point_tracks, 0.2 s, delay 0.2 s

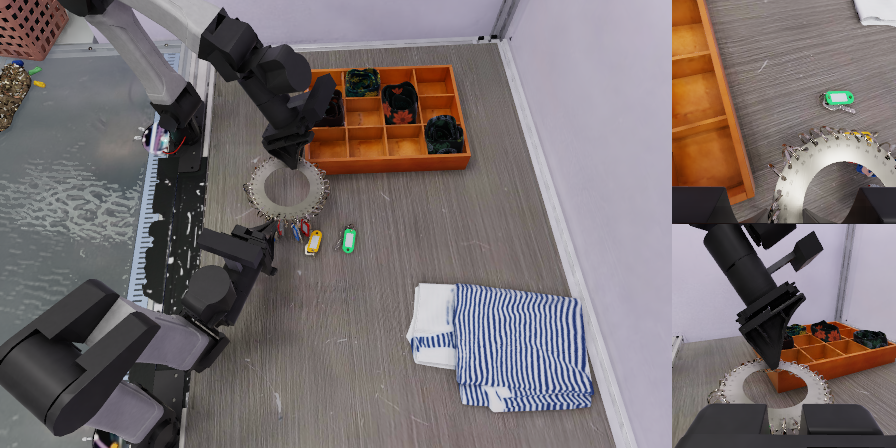R -114 4 824, 35 -83 43, 94 31 -17, 1. L -82 -127 893, 49 61 62, -27 78 -56, 27. Camera 832, 0 -45 -89
0: (243.4, 285.8, 0.772)
1: (267.4, 224.7, 0.826)
2: (278.3, 228.4, 0.822)
10: (257.6, 111.3, 0.818)
11: (290.3, 167.1, 0.879)
12: (297.9, 150.2, 0.906)

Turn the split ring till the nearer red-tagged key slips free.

0: (244.5, 278.5, 0.758)
1: (267.8, 213.9, 0.801)
2: (278.3, 217.2, 0.797)
10: (260.1, 116.8, 0.852)
11: (288.6, 169.2, 0.918)
12: (291.8, 162.9, 0.931)
